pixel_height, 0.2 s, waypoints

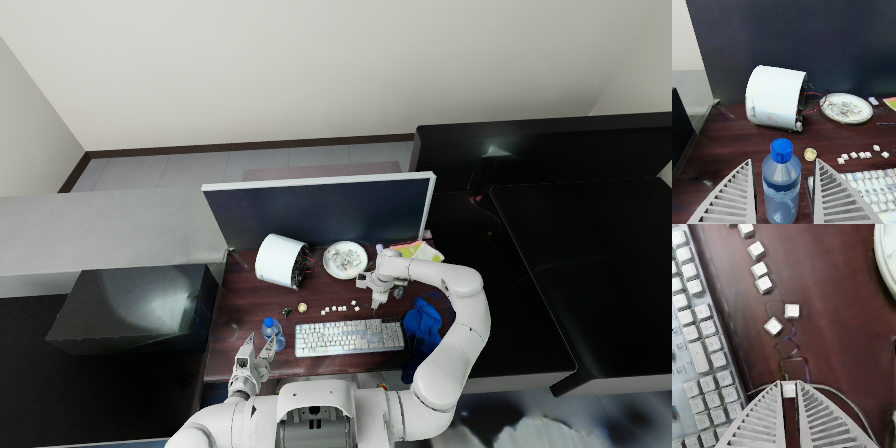R 129 1291 647, -7 100 4, 21 -2 98, 13. L -270 1083 424, 3 50 86, 100 0 -3, 61. Camera 1339, -2 76 65, 100 3 0

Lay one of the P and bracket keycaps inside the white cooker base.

R361274077517552530494 L263338256500500500502
